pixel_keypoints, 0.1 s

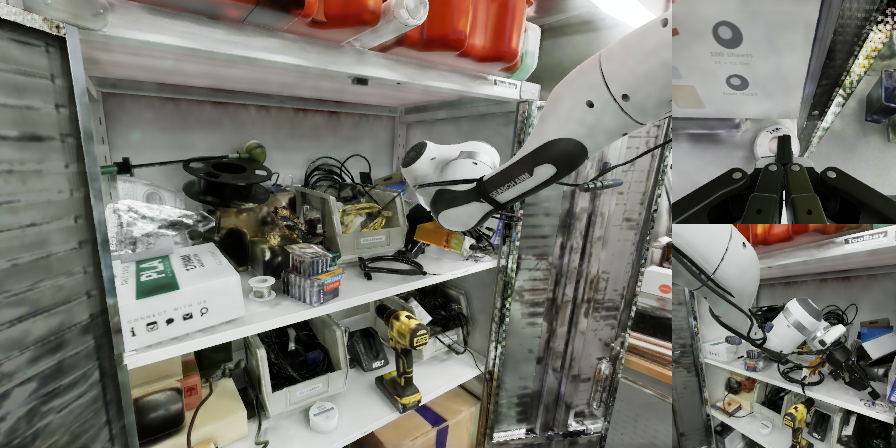R 374 57 839, 63 58 52, 52 18 -84, 0. Camera 275, 1 -98 -22

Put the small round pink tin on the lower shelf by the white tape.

R624492500634529520655537480
